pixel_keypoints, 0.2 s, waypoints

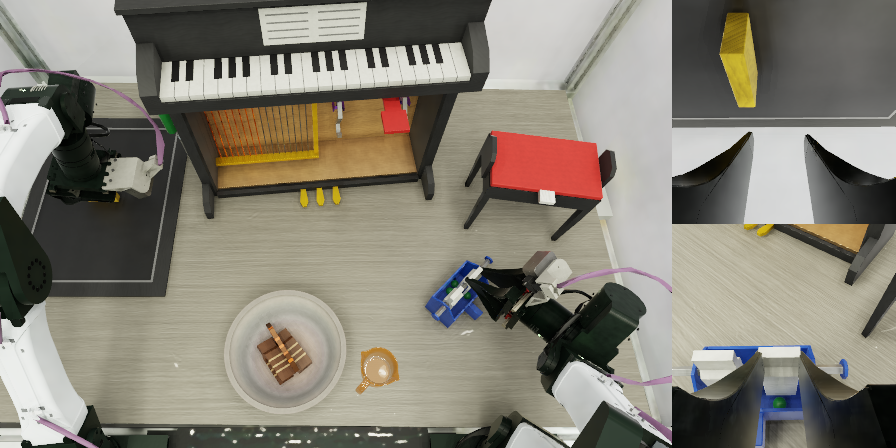R 233 88 772, -69 -59 42, 72 -63 30, 28. L -472 -59 850, -21 42 88, 1 90 -43, 40. Camera 826, 2 -43 -90

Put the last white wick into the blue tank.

R705655502637587507644576497 L219397500236475499244428501
